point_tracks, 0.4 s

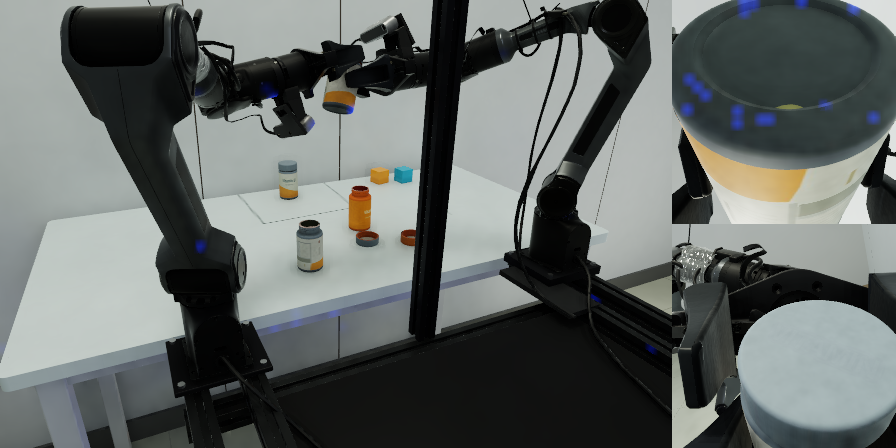R 14 -226 750, -87 27 -41, -45 -10 89, 50. L 11 -260 748, 82 -38 44, -50 -10 86, 75. Camera 446, 0 -92 -40
0: (405.7, 71.3, 0.799)
1: (355.2, 78.0, 0.719)
2: (334.8, 85.5, 0.781)
10: (276.9, 78.7, 0.696)
11: (328.1, 66.0, 0.789)
12: (359.1, 53.9, 0.707)

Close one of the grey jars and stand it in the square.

0: (409.5, 79.8, 0.812)
1: (358.5, 88.0, 0.737)
2: (340.7, 93.9, 0.794)
10: (266.2, 69.4, 0.687)
11: (317.0, 60.7, 0.787)
12: (350.0, 41.7, 0.697)
